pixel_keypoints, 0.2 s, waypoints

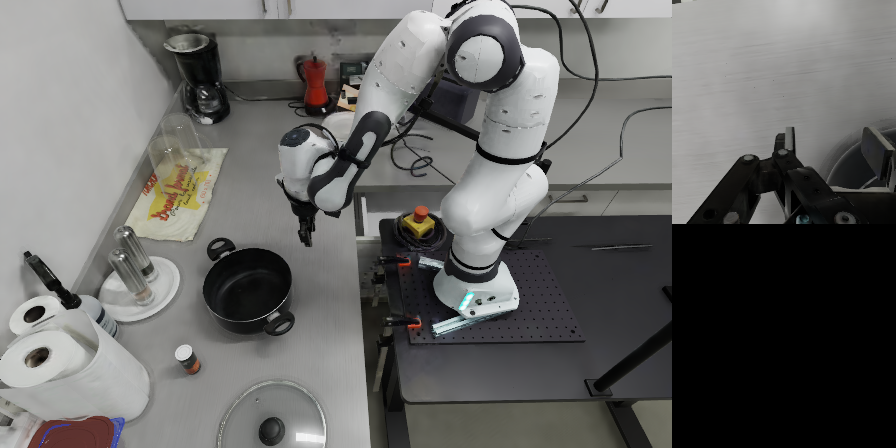R -74 35 1120, 5 67 74, -12 74 -66, 55. Camera 1000, 0 -68 -73

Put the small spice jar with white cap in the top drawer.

R442500460452529465445564457
